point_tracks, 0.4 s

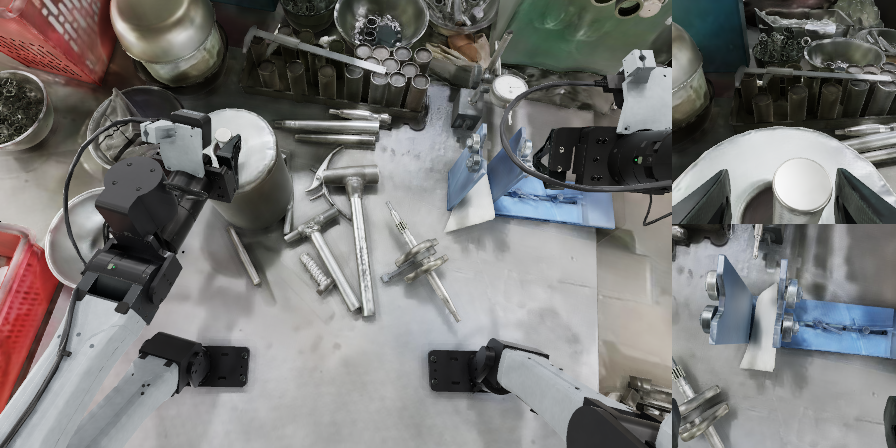R 309 -81 465, 0 -18 98, 100 1 1, 98. L -177 -128 552, 22 -80 56, 97 22 -8, 52. Camera 730, -1 -30 -95
0: (662.6, 160.5, 0.347)
1: (532.8, 159.3, 0.465)
2: (625.5, 160.6, 0.465)
10: (181.7, 199.5, 0.484)
11: (241.1, 143.9, 0.549)
12: (195.9, 134.4, 0.555)

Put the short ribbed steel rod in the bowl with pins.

0: (662.7, 160.4, 0.347)
1: (532.9, 159.2, 0.464)
2: (625.6, 160.4, 0.465)
10: (167.6, 225.1, 0.459)
11: (233.0, 165.7, 0.526)
12: (186.5, 156.0, 0.533)
